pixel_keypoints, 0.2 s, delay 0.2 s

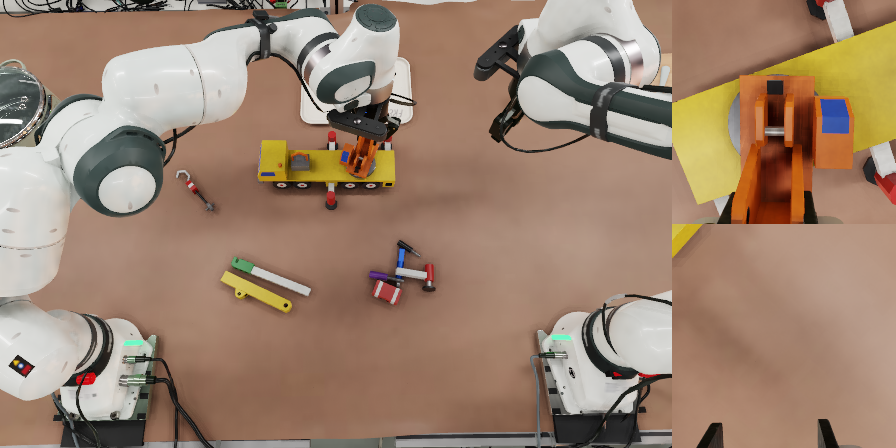R 343 -193 891, 1 34 94, 71 -66 23, 57. L 76 -206 1051, 2 38 92, -94 -32 15, 37. Camera 1033, -1 -35 -94

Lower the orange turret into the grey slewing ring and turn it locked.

R692302500 L534326499526369498536373502
